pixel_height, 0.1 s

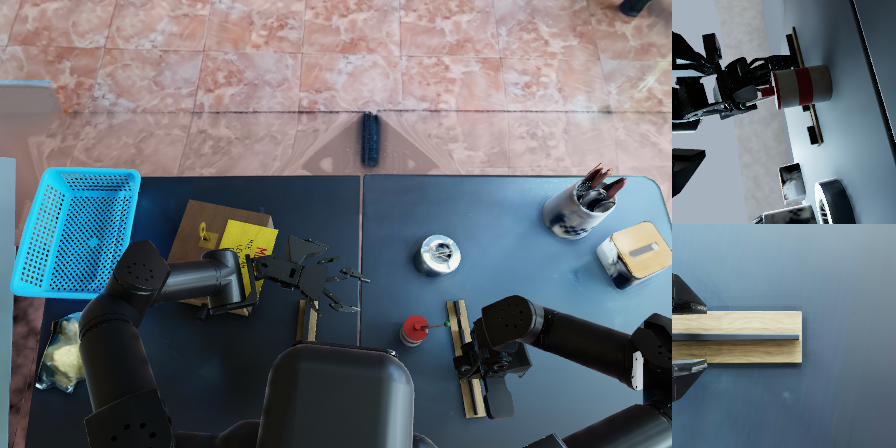R 318 1225 163, 1 99 -15, -100 0 -10, 33. L 61 1099 314, 95 21 -22, 26 -19 95, 57. Camera 1257, 1 92 40, 100 -1 0

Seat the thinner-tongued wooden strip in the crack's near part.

R471375027500500500501 L360295158500500500501
